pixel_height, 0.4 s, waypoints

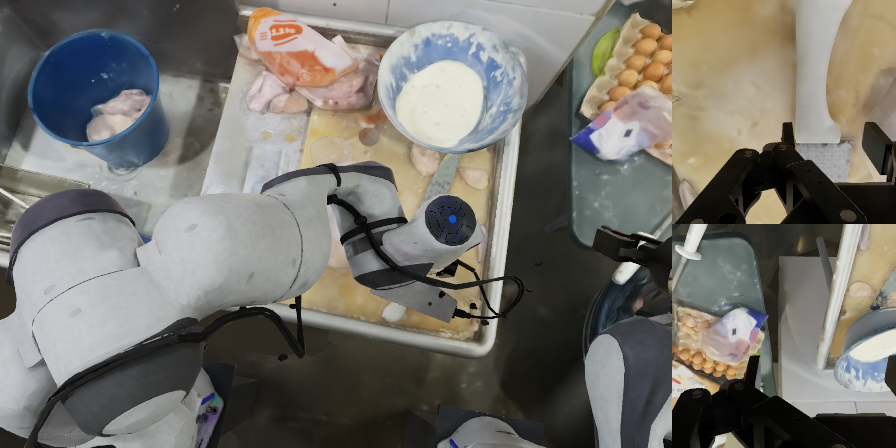R 404 713 160, 9 89 46, -98 0 18, 88. L 141 1013 178, -1 100 0, -93 -1 36, 55. Camera 1345, 0 97 25, 100 0 0

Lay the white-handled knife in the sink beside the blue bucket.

L412266311500500499500
